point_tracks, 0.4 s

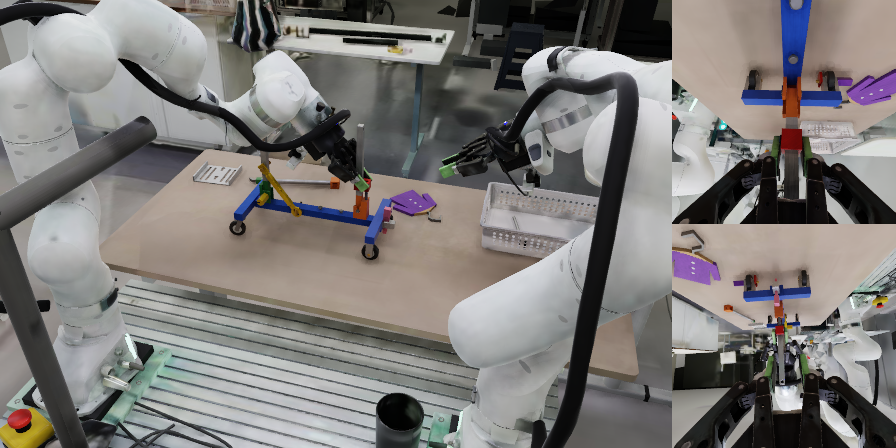R 236 -118 1253, -79 34 52, -29 53 -79, 29. L 63 -95 1358, 61 74 27, 30 -53 79, 23. Camera 829, 0 -83 -55
0: (501.9, 144.3, 1.191)
1: (450.2, 162.2, 1.272)
2: (446.9, 172.9, 1.234)
10: (331.2, 140.6, 1.326)
11: (366.0, 177.6, 1.375)
12: (361.0, 186.6, 1.341)

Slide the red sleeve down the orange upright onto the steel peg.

0: (501.9, 144.4, 1.191)
1: (450.2, 162.3, 1.272)
2: (446.9, 172.9, 1.234)
10: (331.5, 145.3, 1.332)
11: (364.8, 184.3, 1.373)
12: (362.4, 188.6, 1.356)
